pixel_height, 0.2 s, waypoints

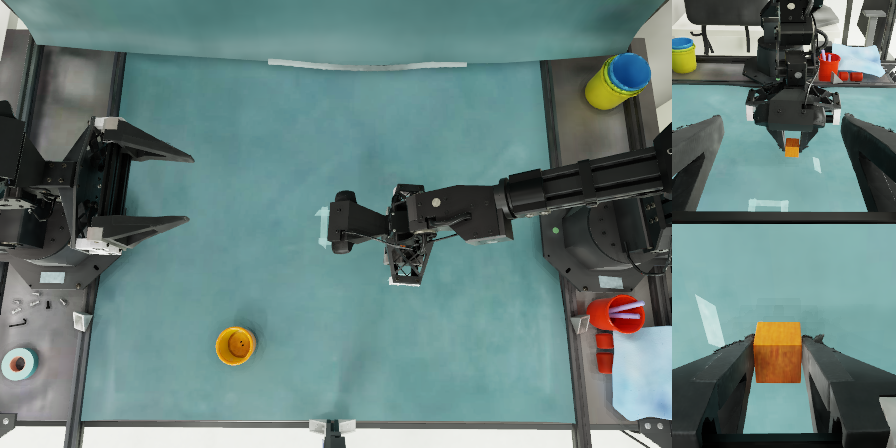R 117 727 121, 2 100 -1, 7 1 100, 23. L -177 479 144, 100 4 -2, -2 -2 -100, 66. Camera 788, 1 98 21, 100 -1 0

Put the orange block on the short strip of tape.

R405273052500493500477 L177188309500500500500
